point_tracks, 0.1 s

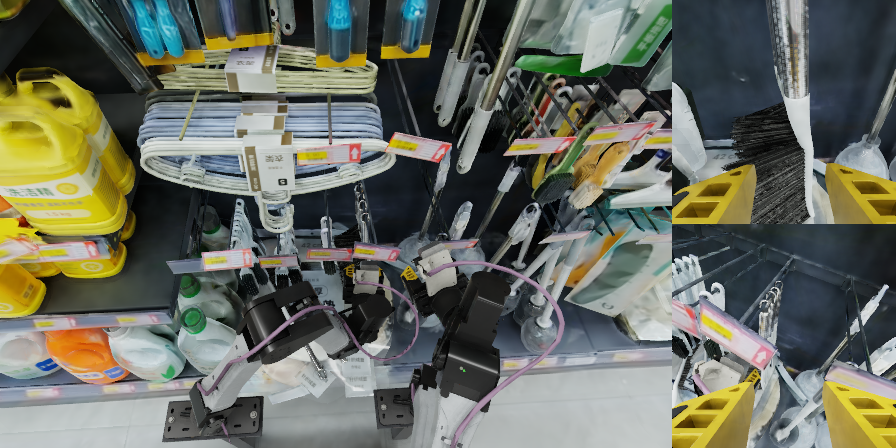R 164 81 749, -26 -53 81, 90 -43 1, 43. L 68 115 1007, 2 -73 68, 100 2 -1, 43. Camera 1245, 0 -57 -82
0: (454.5, 311.5, 0.653)
1: (407.8, 273.7, 0.749)
2: (437.5, 259.6, 0.750)
10: (364.1, 310.4, 0.925)
11: (375.0, 269.3, 1.007)
12: (350.4, 268.9, 1.007)

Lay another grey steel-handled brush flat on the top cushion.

0: (454.6, 311.5, 0.653)
1: (407.5, 273.9, 0.749)
2: (437.7, 259.4, 0.750)
10: (366.7, 309.3, 0.912)
11: (378.4, 266.0, 0.988)
12: (352.9, 266.6, 0.993)
